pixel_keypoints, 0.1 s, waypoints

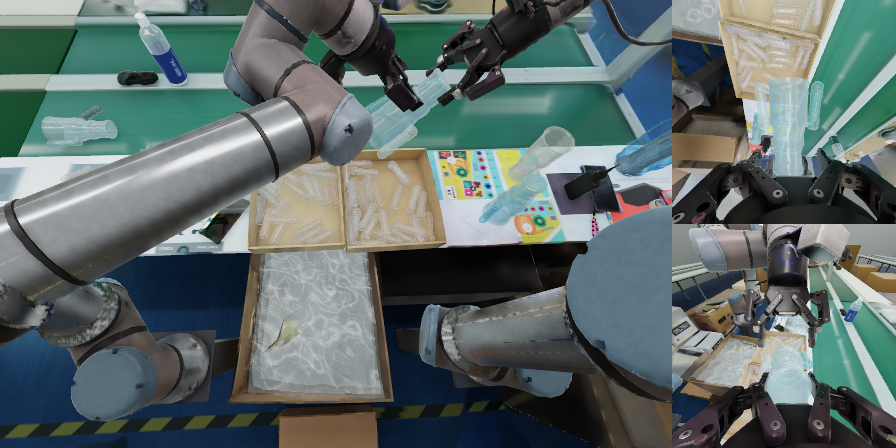R 197 -267 522, -70 39 60, -21 -91 35, 63. L 142 -258 508, 68 12 73, -21 -92 34, 87. Camera 755, 2 -36 -93

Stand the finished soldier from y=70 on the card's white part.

R666224500603309513597285486 L536238486564263491582328486
